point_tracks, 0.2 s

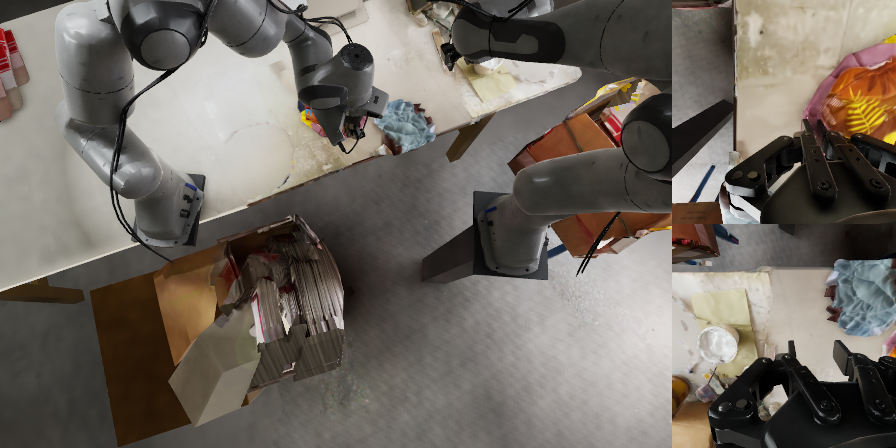R 313 -411 1070, 0 22 97, -93 36 -8, 46. L 37 -266 1215, -2 25 97, -47 -86 21, 9. Camera 1147, 0 -22 -98
0: (473.8, 31.1, 0.954)
1: (470.4, 58.5, 1.073)
2: (447.1, 67.0, 1.068)
10: (351.0, 110.7, 1.099)
11: (346.3, 127.8, 1.218)
12: (351.1, 136.1, 1.212)

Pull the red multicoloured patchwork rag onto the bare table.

0: (473.8, 31.1, 0.954)
1: (470.3, 58.6, 1.073)
2: (447.1, 67.0, 1.068)
10: (347.6, 111.7, 1.088)
11: (344.7, 128.7, 1.207)
12: (347.6, 134.8, 1.203)
